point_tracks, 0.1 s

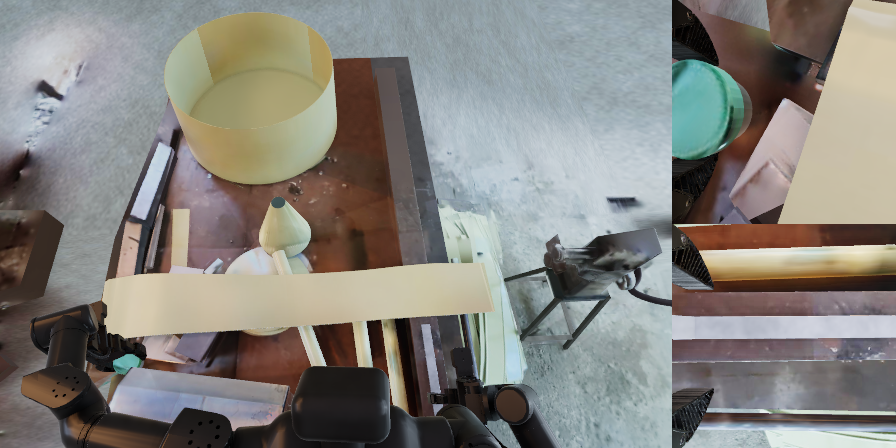R 330 508 1161, -1 36 93, 100 -3 2, 85. L -644 429 1225, 3 56 83, 92 -34 19, 77. Camera 1440, 1 -47 -88
0: (460.3, 398.6, 1.049)
1: (430.3, 397.0, 1.160)
2: (465.7, 395.5, 1.162)
10: (109.4, 350.5, 1.125)
11: (144.8, 355.5, 1.234)
12: (113.0, 368.0, 1.215)

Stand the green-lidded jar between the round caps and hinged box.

0: (460.3, 398.7, 1.049)
1: (430.3, 397.1, 1.160)
2: (465.6, 395.5, 1.162)
10: (109.3, 350.4, 1.125)
11: (142.7, 356.2, 1.233)
12: (115.1, 367.1, 1.216)
